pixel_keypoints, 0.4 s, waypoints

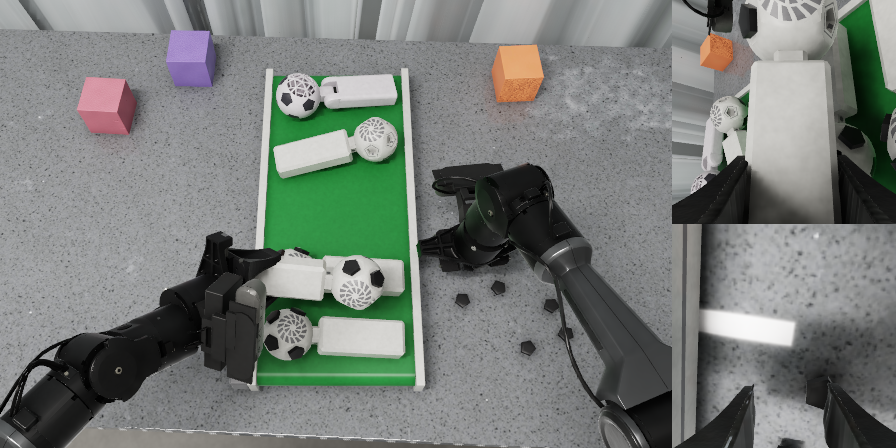R 169 49 882, -7 35 93, 99 -10 12, 37. L -79 60 739, 65 -26 71, -10 90 43, 44. Camera 850, -1 -42 -91

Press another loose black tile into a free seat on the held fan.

R659505492615552496658544493 L345635500431590488432568513
